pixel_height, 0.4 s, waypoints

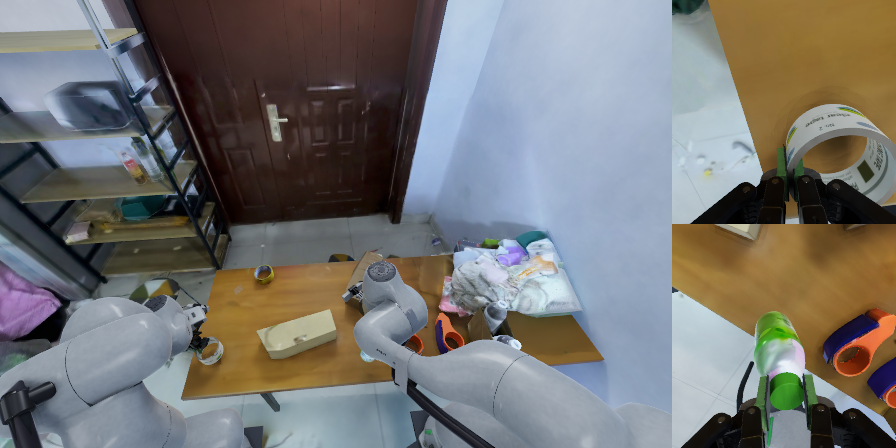R 116 878 371, 4 100 0, 73 -3 68, 32. L -539 1061 387, 1 100 -1, 100 -1 -8, 7. Camera 1118, -1 71 70, 100 1 0

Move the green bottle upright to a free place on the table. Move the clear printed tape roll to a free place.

R378338213501498504468 L199355047501502501493
